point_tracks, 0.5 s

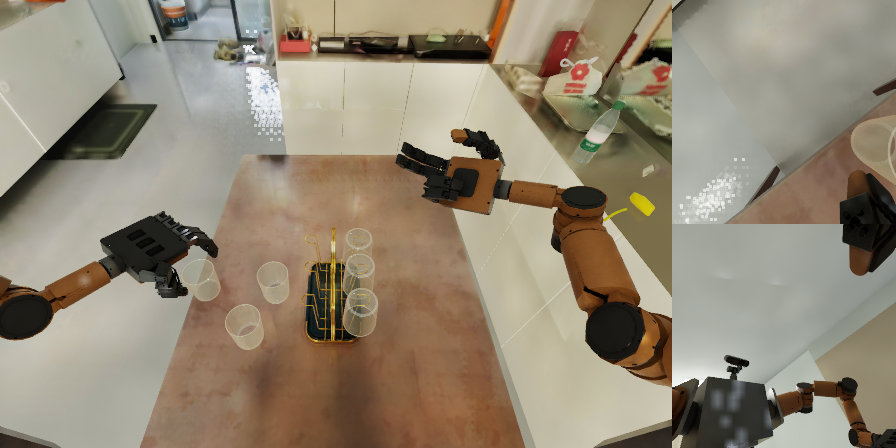R 231 -175 730, -60 -40 -69, 80 -38 -47, 106, tips -93 -59 160, -143 -171 149, -120 -193 145, -37 -90 42, -19 -109 36. L -378 129 808, -3 74 67, -6 -67 74, 105, tips -95 61 159, -144 173 148, -120 194 145, -37 91 42, -19 109 34. Base. Head 0 49. Camera 799, 2 -67 -74
0: (455.1, 174.4, 0.813)
1: (412.1, 160.5, 0.760)
2: (464.4, 133.4, 0.700)
3: (-0.093, -0.059, 0.160)
4: (-0.143, -0.171, 0.149)
5: (-0.120, -0.193, 0.145)
6: (-0.037, -0.090, 0.042)
7: (-0.019, -0.109, 0.036)
10: (171.6, 241.8, 0.727)
11: (193.1, 256.7, 0.854)
12: (179.1, 296.1, 0.762)
13: (-0.095, 0.061, 0.159)
14: (-0.144, 0.173, 0.148)
15: (-0.120, 0.194, 0.145)
16: (-0.037, 0.091, 0.042)
17: (-0.019, 0.109, 0.034)
base: (0.000, 0.000, 0.000)
head: (-0.001, 0.849)

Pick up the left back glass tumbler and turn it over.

0: (455.0, 174.4, 0.813)
1: (412.0, 160.5, 0.760)
2: (464.3, 133.5, 0.701)
3: (-0.092, -0.059, 0.161)
6: (-0.038, -0.091, 0.042)
10: (175.7, 248.9, 0.747)
11: (196.1, 262.5, 0.873)
12: (182.8, 301.3, 0.781)
15: (-0.120, 0.195, 0.145)
16: (-0.037, 0.090, 0.042)
head: (0.000, 0.847)
